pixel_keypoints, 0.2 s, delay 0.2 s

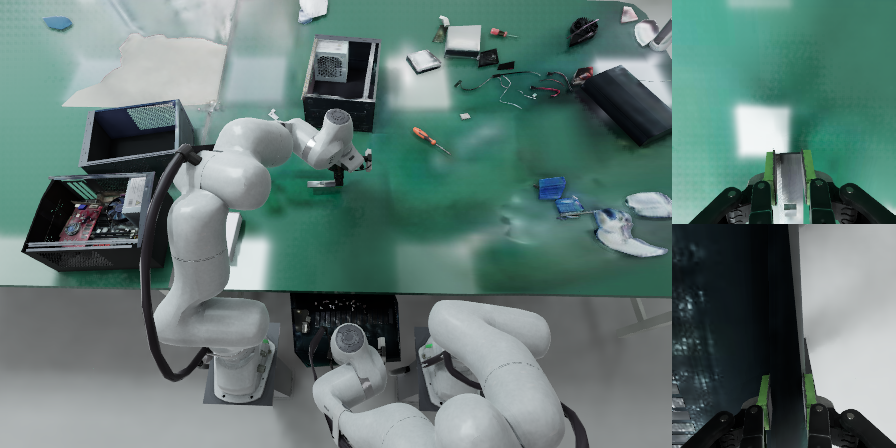R 30 424 1207, 0 45 89, 2 89 -45, 29. L 10 -153 1392, 2 44 90, 3 90 -44, 25. Camera 1211, -1 -46 -89

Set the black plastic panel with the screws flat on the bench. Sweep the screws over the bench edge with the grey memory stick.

R510692500509695495510706505 L503409518504442520504435512
